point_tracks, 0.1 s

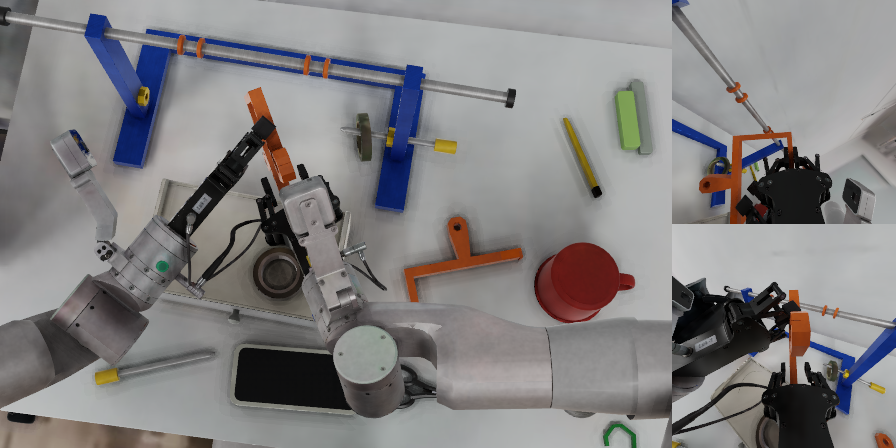R -55 -43 972, -34 -73 59, 93 -36 10, 36. L -76 -97 889, 64 -77 2, 14 10 -99, 9. Camera 1100, 0 -26 -97
0: (323.1, 266.9, 0.901)
1: (264.1, 194.5, 0.969)
2: (310.5, 176.9, 0.974)
10: (186.8, 219.8, 0.887)
11: (262.5, 129.7, 0.875)
12: (260.8, 130.0, 0.904)

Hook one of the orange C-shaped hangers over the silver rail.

0: (322.4, 267.1, 0.902)
1: (263.6, 194.8, 0.970)
2: (310.0, 177.2, 0.976)
10: (186.7, 219.8, 0.887)
11: (262.0, 129.8, 0.880)
12: (260.8, 130.0, 0.899)
